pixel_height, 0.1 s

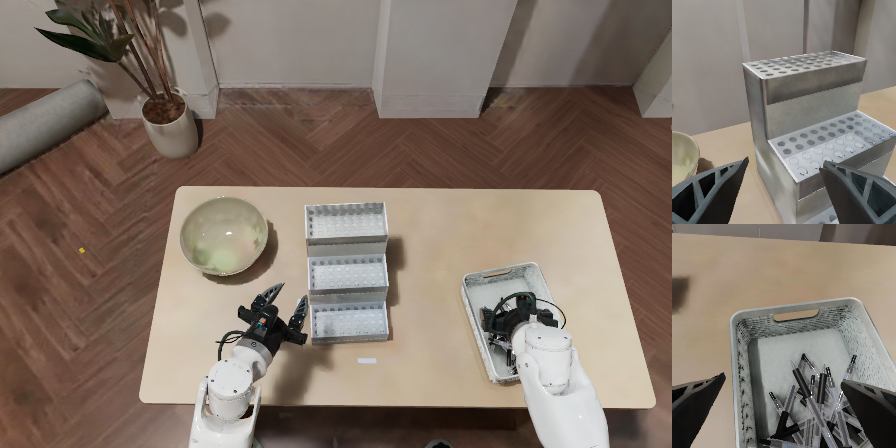R 379 1143 440, 4 76 65, 100 -4 -1, 85. L -92 1079 444, 38 33 86, 91 2 -41, 50. Camera 1300, 0 87 50, 100 0 0

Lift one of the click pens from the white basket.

R513310160488499496500 L303290244498506501499
